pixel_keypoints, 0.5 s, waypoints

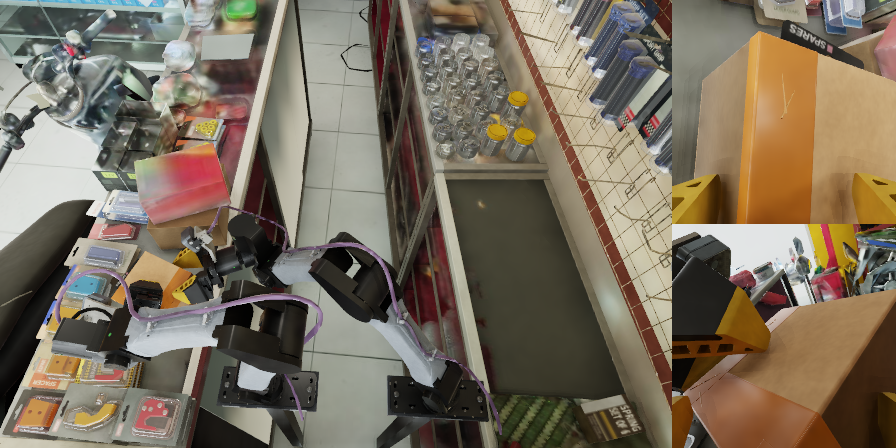R -334 114 859, -94 32 -15, -31 -54 78, 87. L -392 164 832, -25 -25 93, 28 -94 -18, 61. Camera 926, 2 -55 -83

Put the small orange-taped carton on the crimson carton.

R383533440340607412322570403 L296630404310553409308606419
